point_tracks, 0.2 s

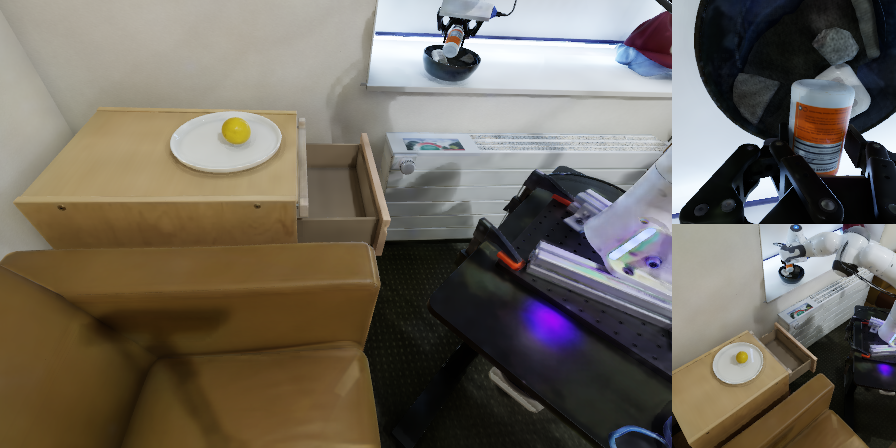R 384 -596 1050, 8 36 93, -93 -30 20, 49. Camera 654, 6 -69 -72
0: (464.4, 4.6, 0.939)
1: (464.6, 43.0, 1.043)
2: (443.2, 39.1, 1.057)

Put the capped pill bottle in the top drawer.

0: (470.9, -11.4, 0.897)
1: (464.0, 29.4, 1.005)
2: (454.6, 27.8, 1.011)
